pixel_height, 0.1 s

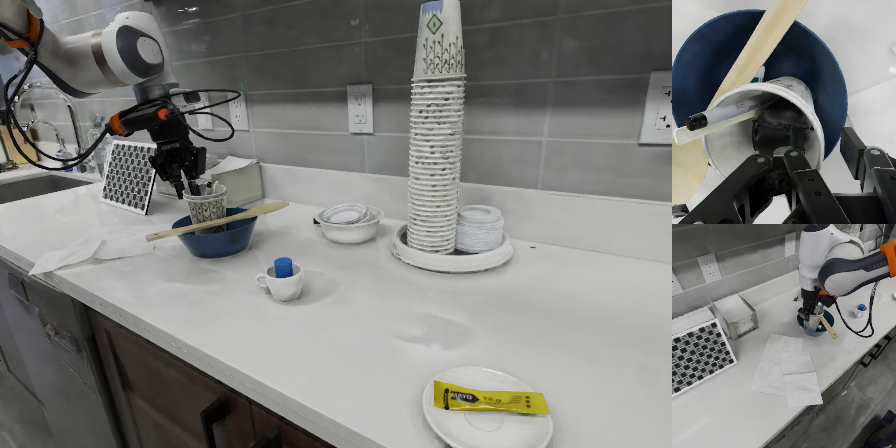R -330 211 845, 14 99 -4, -93 14 35, 33. Camera 336, -2 34 94, 100 6 0

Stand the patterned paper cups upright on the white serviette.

R187191129501499500501
